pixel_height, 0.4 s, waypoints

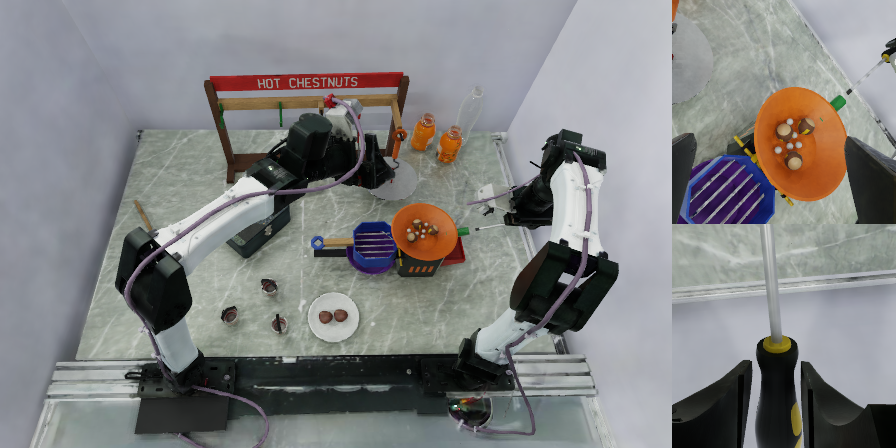R 458 760 483, -1 99 14, -3 -14 99, 26. L 97 652 535, 78 31 54, 62 -50 -60, 88. Camera 953, 3 85 52, 100 -3 0

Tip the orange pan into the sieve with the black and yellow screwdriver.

R528219200501497500474 L373168301500500500501
